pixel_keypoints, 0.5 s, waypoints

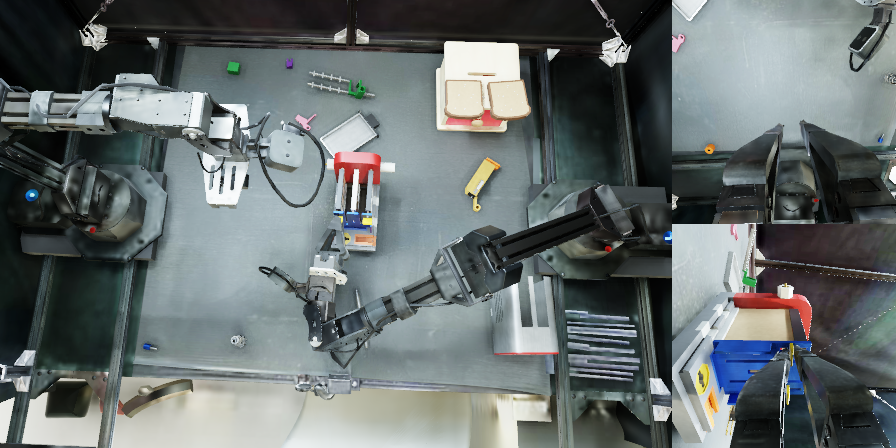R 3 -3 969, 9 -96 25, -13 -26 -96, 3. L -155 -74 826, 9 26 96, -4 97 -25, 13. Camera 1035, -1 -26 -97

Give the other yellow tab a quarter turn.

R496596497503506504501498491 L382388500404448499406416501
